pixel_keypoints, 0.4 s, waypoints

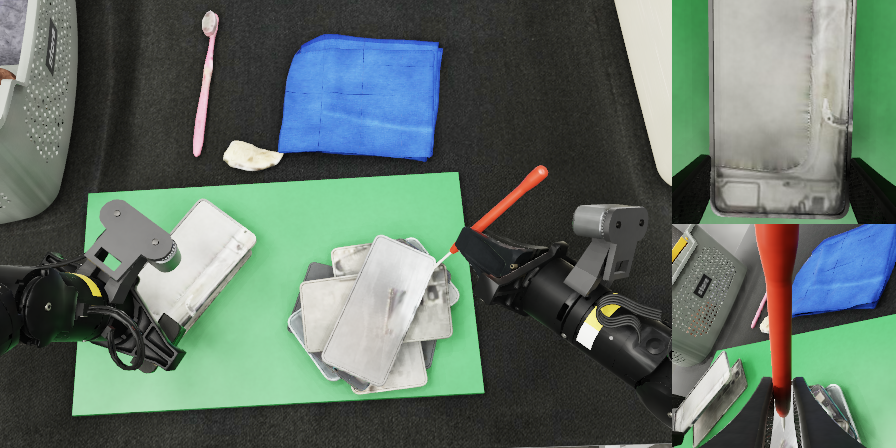R 133 14 783, -65 -49 58, 68 -4 73, 11. L -191 87 838, 23 13 96, 79 55 -26, 74. Camera 854, -3 -39 -92

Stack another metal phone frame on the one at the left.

R745628502635524508647522498 L249633525337669525281605519
